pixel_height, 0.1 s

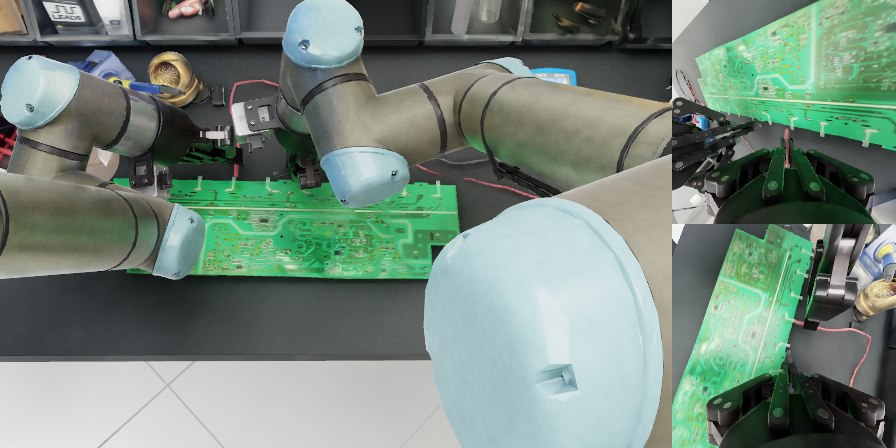R -55 791 489, -15 98 13, -23 -17 96, 7. L -143 795 508, 53 81 27, -85 51 13, 6. Camera 847, 0 89 45, 100 0 0

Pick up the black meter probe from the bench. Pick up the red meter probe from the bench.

R303160062499501502494 L240150060501501505494
